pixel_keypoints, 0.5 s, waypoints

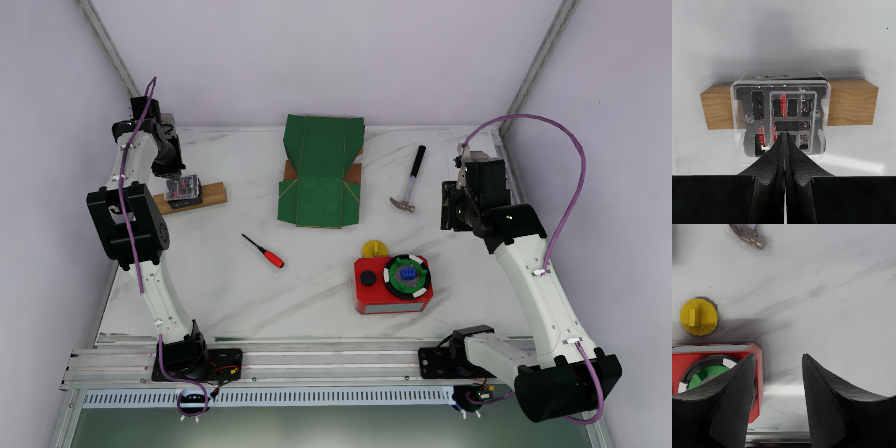R 260 -18 859, -1 -22 98, 100 -2 1, 40. L -431 -133 1051, -12 8 99, 97 -18 13, 0. Camera 960, 0 -51 -86

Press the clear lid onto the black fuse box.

R636507500602488500631488500 L328423515346435513339437514
